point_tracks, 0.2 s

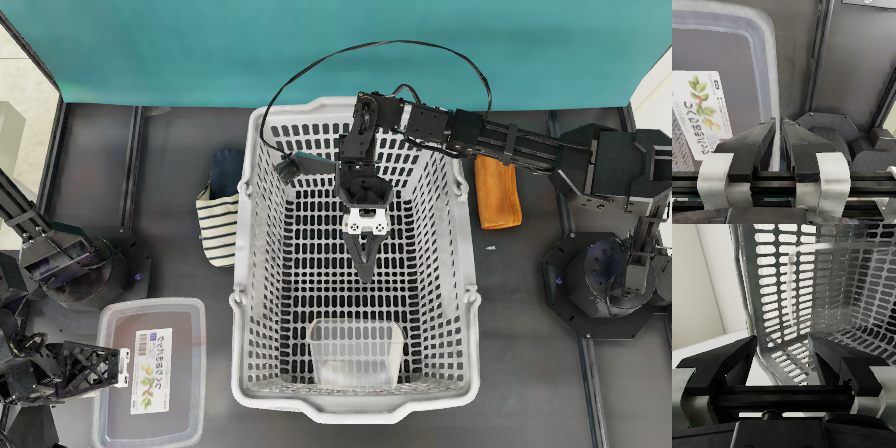R 39 54 695, -1 97 22, 2 -22 97, 48. L -339 213 710, 1 37 93, -100 8 -2, 3. Camera 953, 0 -35 -94
0: (367.2, 175.8, 0.668)
1: (365.6, 271.9, 0.662)
2: (363.9, 256.8, 0.728)
10: (44.3, 368.6, 0.598)
11: (82.9, 378.6, 0.710)
12: (99.9, 377.2, 0.710)

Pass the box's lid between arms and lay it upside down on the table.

0: (363.9, 195.6, 0.683)
1: (365.0, 290.1, 0.672)
2: (362.8, 274.6, 0.740)
10: (55.4, 373.9, 0.629)
11: (90.0, 381.1, 0.741)
12: (104.0, 380.5, 0.742)
